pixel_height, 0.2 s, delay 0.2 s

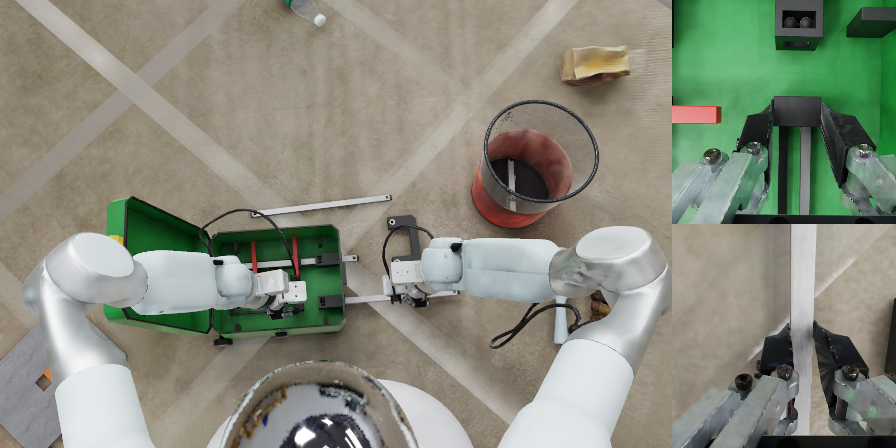R 157 1394 272, -16 99 -1, -8 0 100, 14. L -84 1395 252, 41 91 3, 8 0 -100, 28. Camera 1425, 0 95 30, 100 0 0

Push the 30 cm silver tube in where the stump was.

R394296032500500501486 L299304030500500500487
